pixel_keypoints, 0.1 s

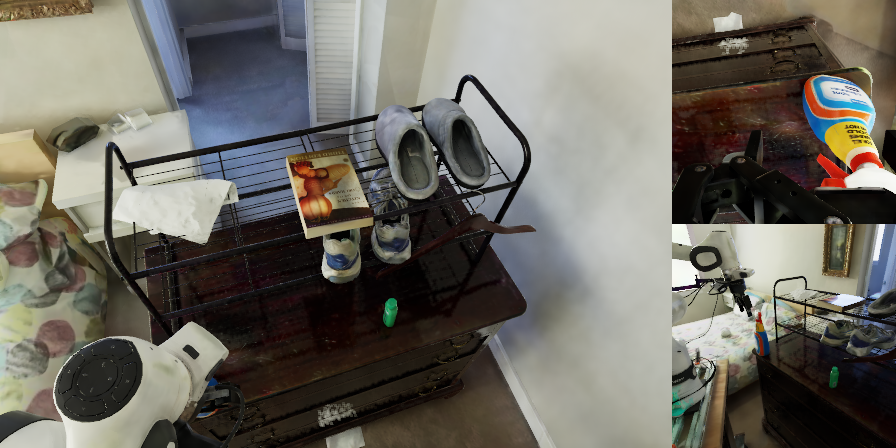R -217 284 669, -5 45 89, -98 13 -12, 88. Camera 997, 1 -59 -81

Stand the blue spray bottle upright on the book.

R328786528386773529318795529
